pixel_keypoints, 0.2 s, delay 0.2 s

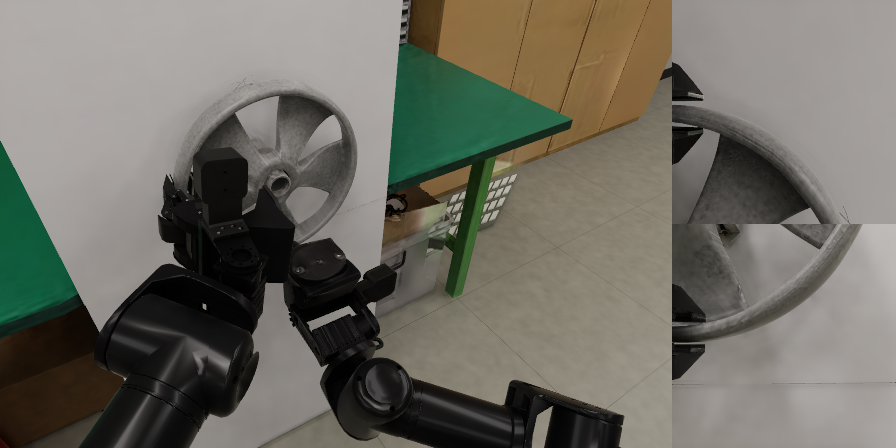R -92 42 791, -51 -54 67, -3 79 61, 15. L -211 -52 634, -50 -58 64, 85 -19 50, 20. Camera 559, 0 -78 -63

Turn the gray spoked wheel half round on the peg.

R483601502449528509449541497 L379539475375452491323463467
